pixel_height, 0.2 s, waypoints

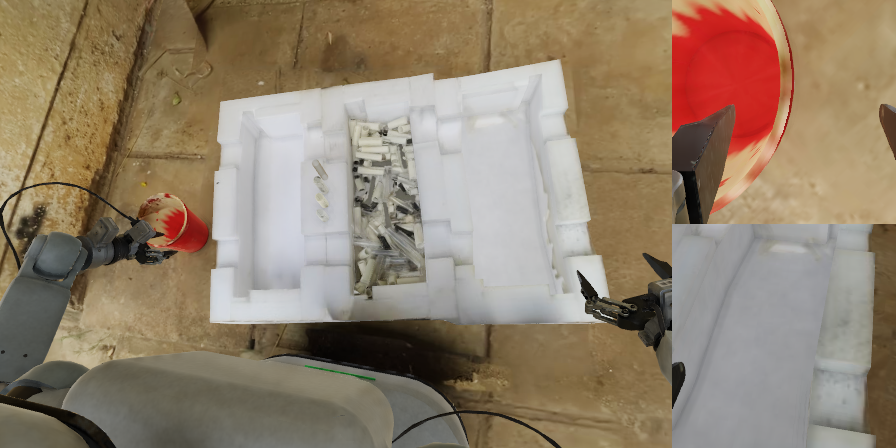R 299 723 101, -17 58 79, 97 -3 24, 101. L -670 931 218, 17 95 27, 66 9 -75, 64. Camera 1110, -21 95 25, 98 21 0

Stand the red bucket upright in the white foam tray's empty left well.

L174240159496500496499
